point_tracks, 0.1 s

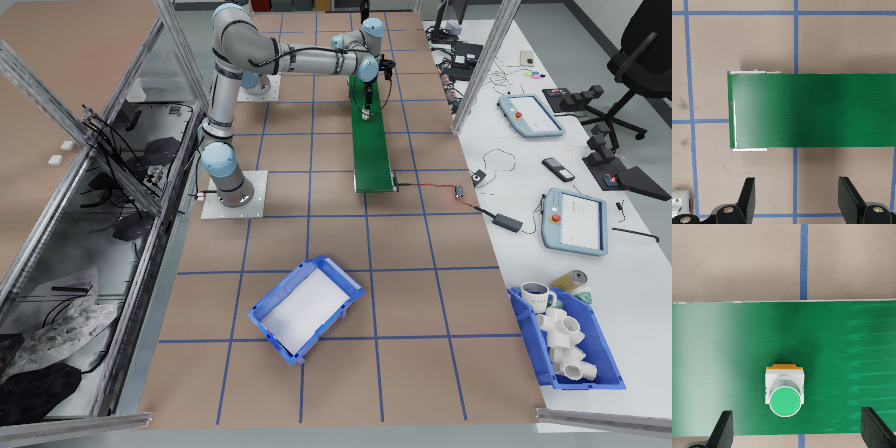R 137 -546 1307, 1 50 86, 2 86 -50, 89. L 119 -859 1255, 1 51 86, 1 86 -51, 61. Camera 1013, -1 -51 -86
0: (368.6, 77.6, 1.203)
1: (365.6, 94.8, 1.334)
2: (367.3, 110.7, 1.279)
10: (365.6, -7.7, 1.152)
11: (364.0, 30.3, 1.235)
12: (362.9, 20.7, 1.276)

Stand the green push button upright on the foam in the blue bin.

0: (368.4, 77.9, 1.212)
1: (365.4, 95.0, 1.343)
2: (367.0, 110.8, 1.288)
10: (365.6, -7.7, 1.152)
11: (364.0, 30.4, 1.235)
12: (362.9, 20.8, 1.276)
